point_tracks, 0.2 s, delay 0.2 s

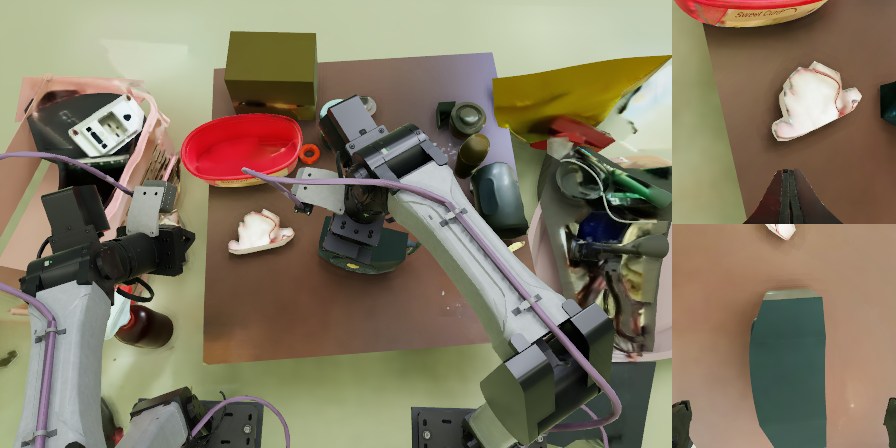R 21 -4 718, -19 26 95, 27 -91 30, 89. L -233 22 744, 38 -19 91, 93 5 -37, 0. Camera 855, 0 -34 -94
0: (370.2, 196.5, 0.604)
1: (340.2, 255.2, 0.701)
2: (359.2, 189.3, 0.734)
10: (127.8, 257.5, 0.635)
11: (192.3, 238.7, 0.740)
12: (182.0, 237.9, 0.747)

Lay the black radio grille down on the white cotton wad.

0: (368.1, 197.7, 0.614)
1: (343.3, 256.7, 0.712)
2: (362.9, 191.8, 0.745)
10: (92.6, 243.5, 0.622)
11: (168.2, 229.5, 0.723)
12: (158.6, 228.1, 0.732)
